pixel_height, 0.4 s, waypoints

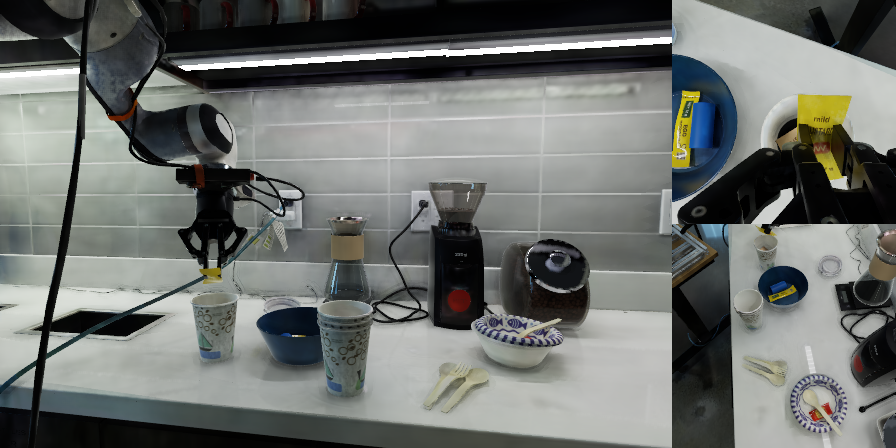R -237 158 730, 10 87 -49, -98 0 -20, 21. Camera 325, 0 9 100, 100 1 0

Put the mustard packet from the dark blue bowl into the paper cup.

R214271167500500500479
